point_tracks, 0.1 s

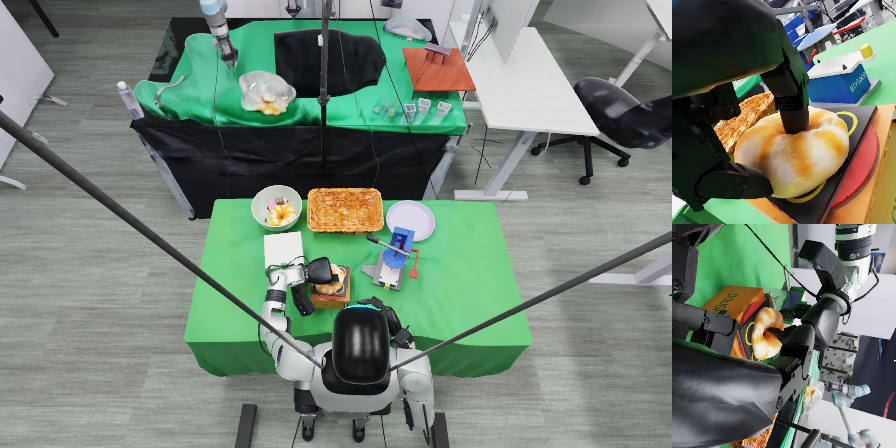R 73 290 1072, -99 8 -7, -9 -99 12, 98, tips -7 31 125, -7 142 125, -40 49 63. L -46 195 1219, 0 32 95, -100 -4 1, 40, tips -14 -62 124, -14 -111 123, -51 -47 58. Camera 1265, 1 -53 -85
0: (400.0, 317.1, 1.080)
1: (362.5, 341.4, 1.065)
2: (358.6, 301.1, 1.079)
3: (-0.007, 0.031, 0.125)
4: (-0.007, 0.142, 0.125)
5: (-0.040, 0.049, 0.063)
10: (321.4, 274.5, 1.106)
11: (313.8, 280.9, 1.219)
12: (331.4, 281.6, 1.219)
13: (-0.014, -0.062, 0.124)
14: (-0.014, -0.111, 0.123)
15: (-0.051, -0.047, 0.058)

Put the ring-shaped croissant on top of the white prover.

10: (319.8, 270.3, 1.084)
11: (314.9, 277.7, 1.198)
12: (327.5, 277.9, 1.198)
